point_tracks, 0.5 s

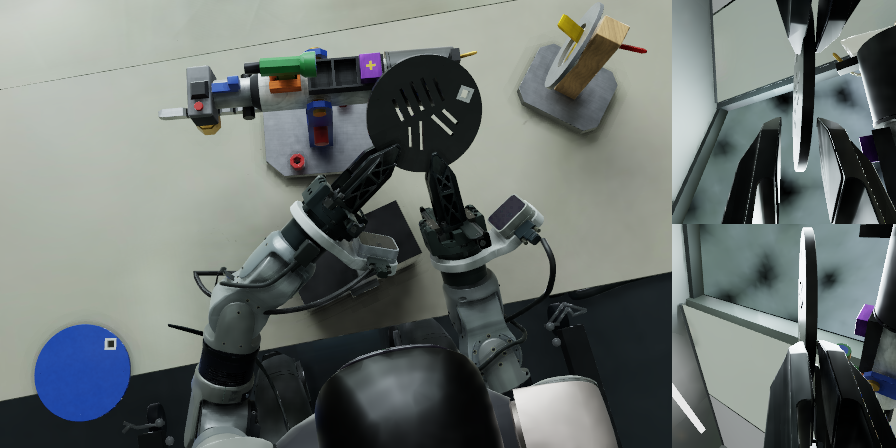R 100 -62 752, -28 -89 -36, -15 -33 93, 5. L 54 -71 740, 69 -71 -14, -15 -32 93, 18. Camera 933, 0 -20 -98
0: (461.4, 267.0, 0.794)
1: (439.1, 165.7, 0.740)
2: (432.1, 159.4, 0.763)
10: (307.8, 238.8, 0.757)
11: (386.6, 148.0, 0.758)
12: (394.9, 157.1, 0.723)

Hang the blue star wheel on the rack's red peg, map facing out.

0: (461.4, 267.0, 0.794)
1: (438.3, 165.0, 0.742)
2: (432.8, 160.0, 0.761)
10: (284.5, 263.2, 0.762)
11: (362.7, 172.8, 0.763)
12: (369.6, 182.7, 0.727)
